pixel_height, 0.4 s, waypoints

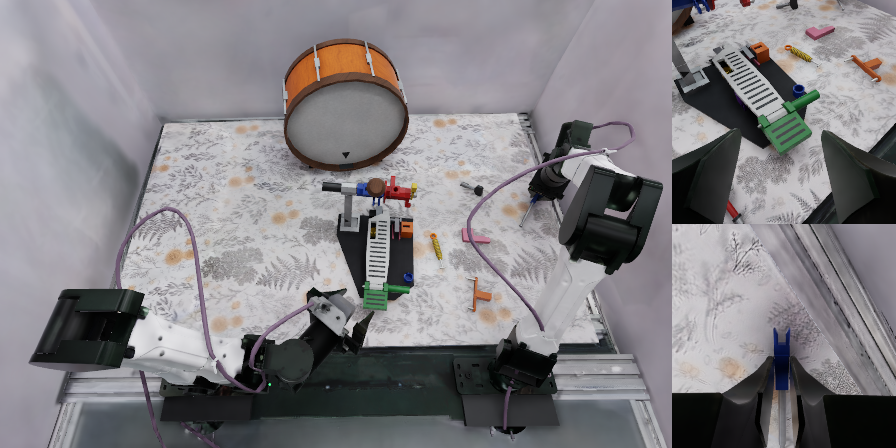R 516 826 576, 28 86 42, 82 1 -57, 11. L 23 704 238, 64 8 76, 76 0 -64, 66. Camera 853, -2 86 51, 100 2 0

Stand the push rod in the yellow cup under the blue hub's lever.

R543189056499500500489 L356304150500500500499
